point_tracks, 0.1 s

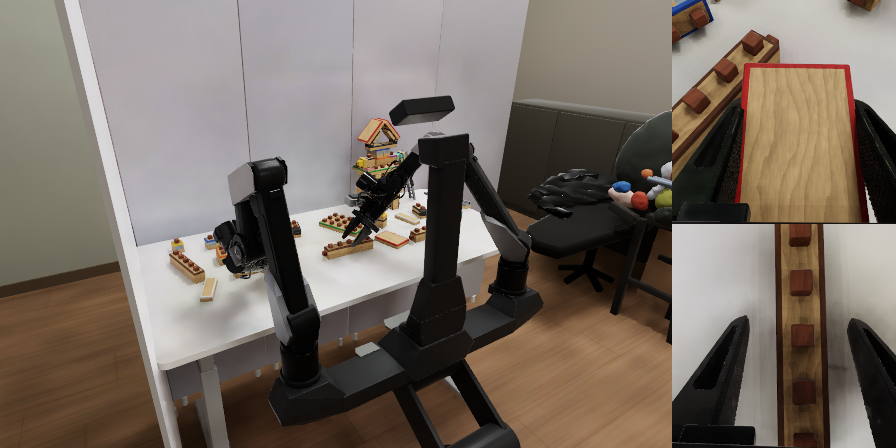R 44 46 1276, -64 77 1, -42 -36 83, 58. L -161 96 1129, 35 5 94, 92 19 -35, 63. Camera 613, 0 -91 -41
0: (375.2, 208.9, 1.275)
1: (356.1, 243.8, 1.244)
2: (344.8, 234.0, 1.309)
10: (253.5, 260.2, 1.017)
11: (290.3, 262.5, 1.115)
12: (263.9, 255.7, 1.144)

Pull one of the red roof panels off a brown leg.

0: (382.2, 204.6, 1.276)
1: (360.8, 238.5, 1.247)
2: (350.3, 227.5, 1.317)
10: (249.0, 267.4, 0.994)
11: (276.7, 266.4, 1.105)
12: (262.2, 263.9, 1.116)
